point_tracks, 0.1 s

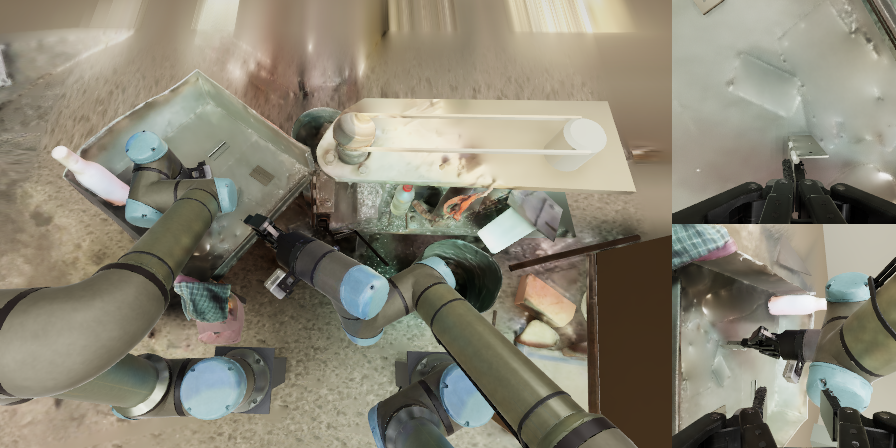R -169 5 715, -72 -35 60, -36 -55 -76, 46. L -403 -56 1008, 2 35 94, 31 89 -33, 3. Camera 1461, -1 -35 -94
0: (292.8, 248.9, 0.644)
1: (264.1, 234.7, 0.740)
2: (247.5, 217.8, 0.690)
10: (183.3, 187.2, 0.895)
11: (201.7, 208.6, 1.004)
12: (200.3, 202.0, 1.011)

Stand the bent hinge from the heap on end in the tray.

0: (292.9, 248.9, 0.644)
1: (264.2, 234.7, 0.740)
2: (247.6, 217.9, 0.691)
10: (183.8, 188.0, 0.898)
11: (202.0, 208.9, 1.007)
12: (200.8, 203.1, 1.014)
